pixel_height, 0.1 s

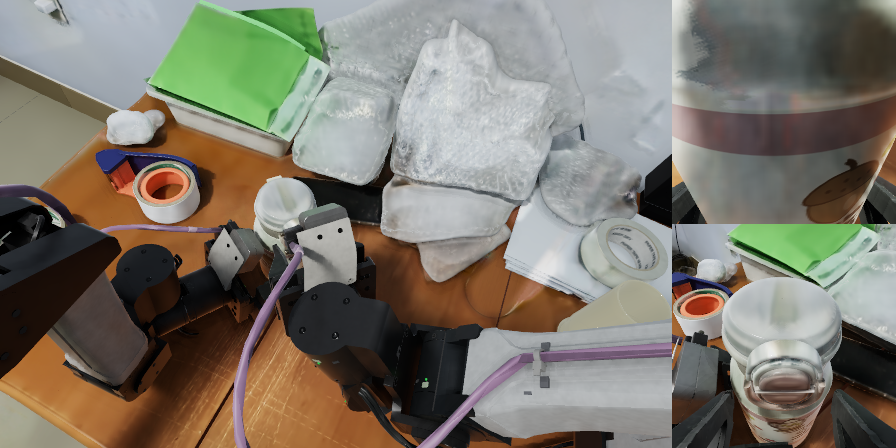R 2 422 236, -36 32 87, 92 -2 39, 51. L -29 529 279, 82 13 56, 56 -1 -83, 75. Camera 564, 8 84 54, 100 -10 0

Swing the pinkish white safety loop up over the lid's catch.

R301249141499499500484 L279257035500500500459
